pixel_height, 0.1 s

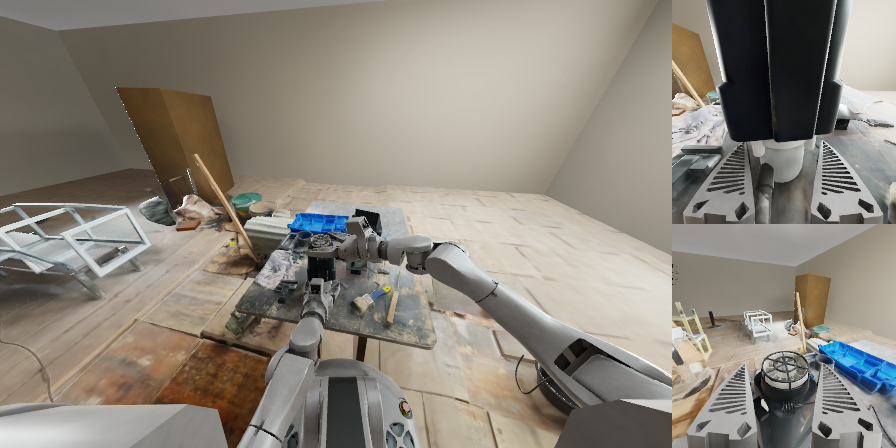R -57 398 550, -79 30 54, 56 0 83, 119. L -51 601 548, 6 37 93, 100 0 -7, 118. Base. Camera 632, 0 50 87, 100 0 0

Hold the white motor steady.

R320243234500500500501 L323284031500500500502 B500500500
